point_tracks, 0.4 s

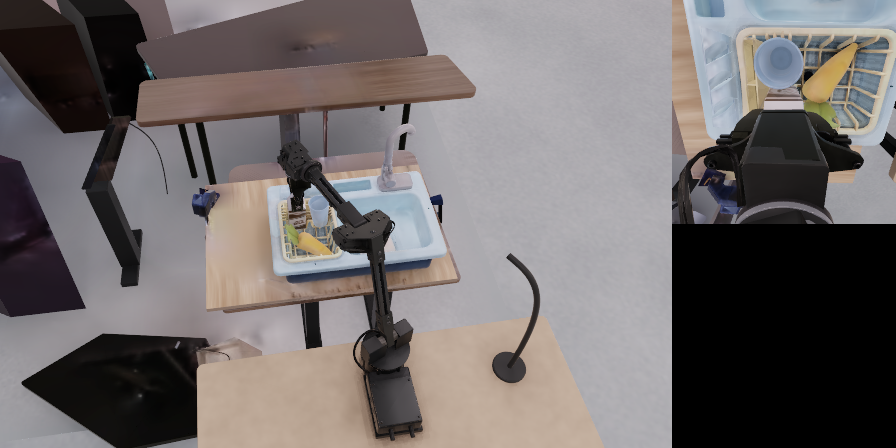R -92 -55 1335, -1 62 78, 16 77 -61, 38. Camera 1146, 1 -64 -77
0: (293.4, 163.0, 1.241)
1: (294.3, 190.6, 1.353)
2: (297.4, 209.4, 1.317)

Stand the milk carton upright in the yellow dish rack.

0: (293.6, 163.5, 1.241)
1: (294.0, 188.8, 1.357)
2: (297.8, 212.1, 1.314)
